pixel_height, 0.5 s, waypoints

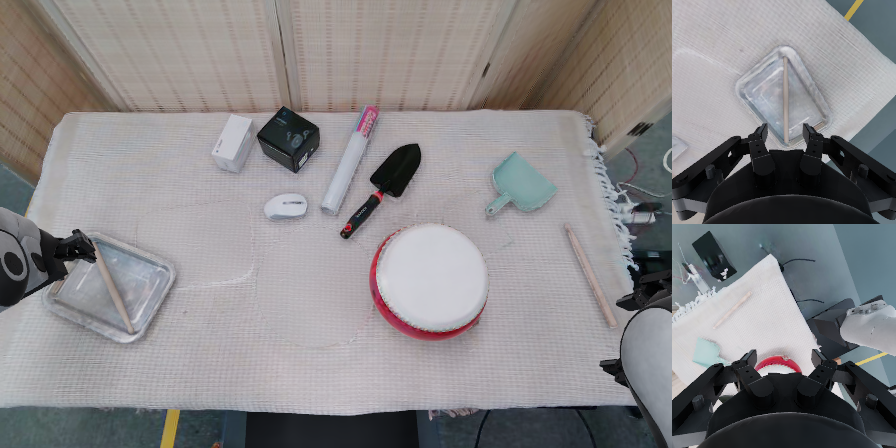R 376 561 64, 1 100 -1, -47 0 -88, 85. L -509 722 211, -4 100 7, -84 1 -54, 55. Camera 869, -1 93 38, 100 1 0

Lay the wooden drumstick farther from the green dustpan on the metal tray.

R617335307 L071268152499498500501
